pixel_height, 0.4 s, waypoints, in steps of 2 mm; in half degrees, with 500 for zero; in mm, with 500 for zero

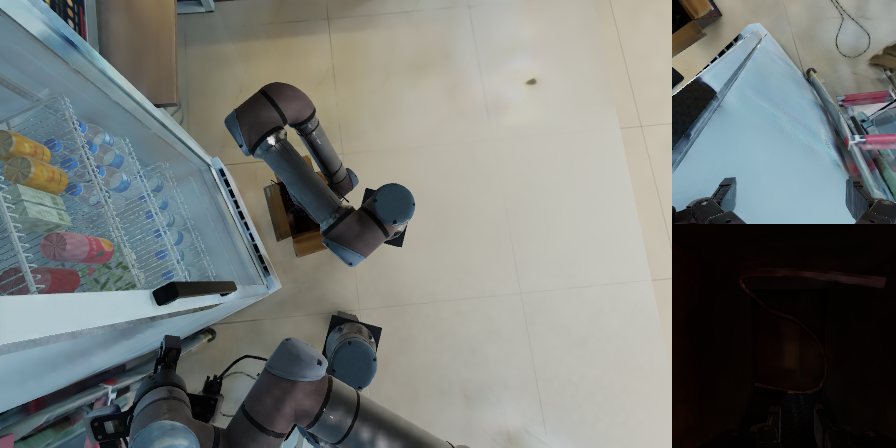R -124 1510 289, 5 99 -16, 96 0 28, 29. L -336 702 -167, -47 87 13, -24 2 -97, 88. Camera 1778, 0 99 16, 100 0 0

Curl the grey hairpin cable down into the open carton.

R305208190500499500501
